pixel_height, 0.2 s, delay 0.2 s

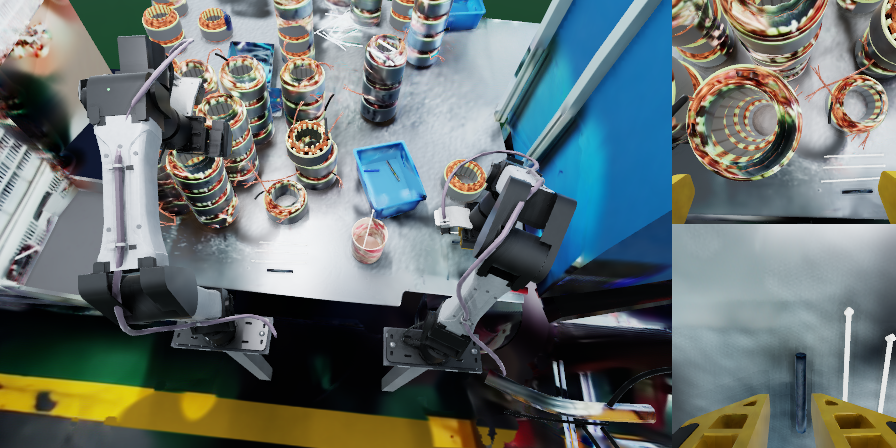R 333 839 421, -14 99 -2, 3 3 100, 20. L -252 561 476, 3 88 47, 100 1 -7, 94. Camera 878, 2 88 48, 100 -2 0

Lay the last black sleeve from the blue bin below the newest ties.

R469219133503500503544 L195142318
